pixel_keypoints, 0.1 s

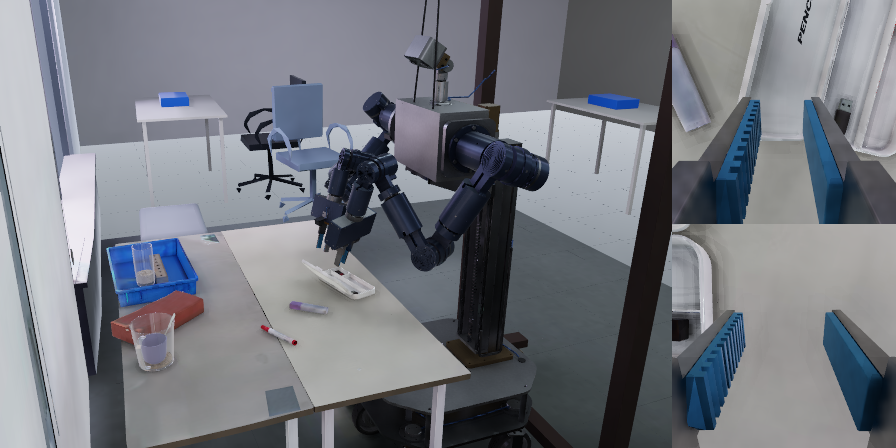R -44 75 2058, -23 96 16, -60 -27 76, 36. L 13 107 1804, -24 80 55, 65 -29 70, 19. Camera 855, 0 -94 -34

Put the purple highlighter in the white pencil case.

R494481502490535504482529500 L499512486492558484486565485
